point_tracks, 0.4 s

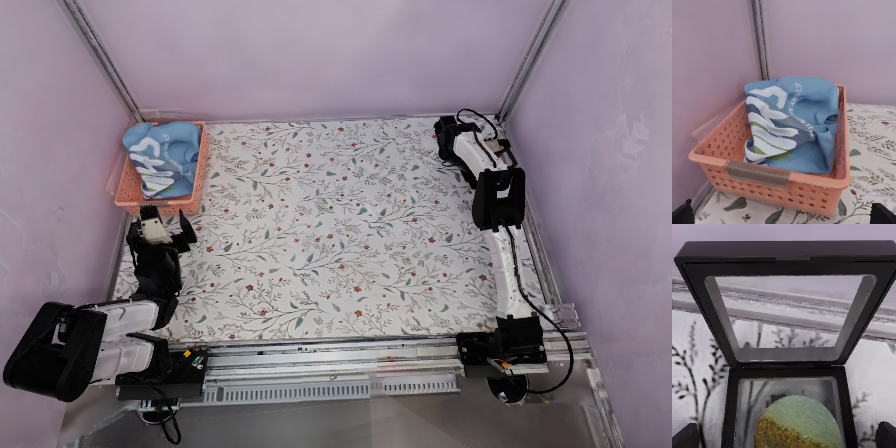R 445 -162 1211, 74 19 64, 21 85 -49, 94. L -419 -12 967, -31 -79 53, 95 -23 20, 94. Camera 995, 0 -49 -87
0: (462.6, 158.3, 1.134)
1: (477.1, 155.6, 1.239)
2: (491.9, 185.3, 1.183)
10: (165.3, 260.8, 0.903)
11: (185.7, 213.4, 0.978)
12: (136.1, 224.4, 0.955)

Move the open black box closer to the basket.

0: (462.6, 158.3, 1.134)
1: (477.7, 156.8, 1.237)
2: (491.3, 184.0, 1.185)
10: (165.3, 260.7, 0.903)
11: (185.7, 213.3, 0.978)
12: (136.1, 224.4, 0.955)
